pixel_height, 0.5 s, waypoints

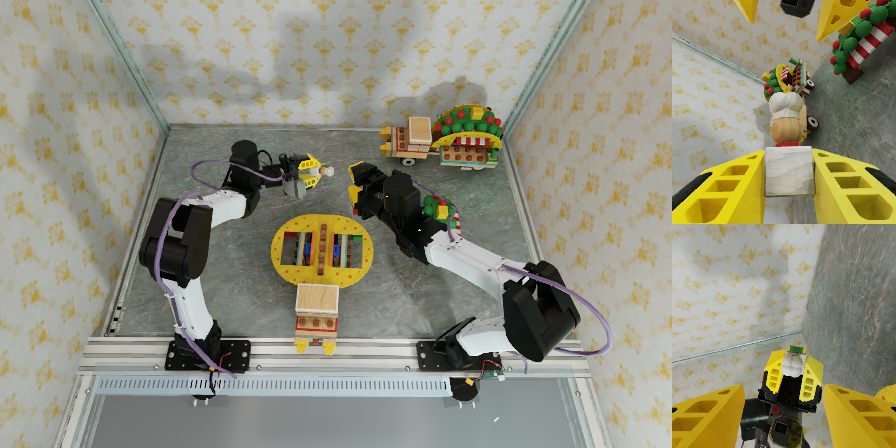R 46 713 525, -54 26 80, 4 96 -28, 53. L -45 749 581, 97 8 24, 7 84 -54, 27. Camera 954, 1 87 49, 100 -1 0

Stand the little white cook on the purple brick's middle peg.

R353180241500499501501 L318169214504504498473
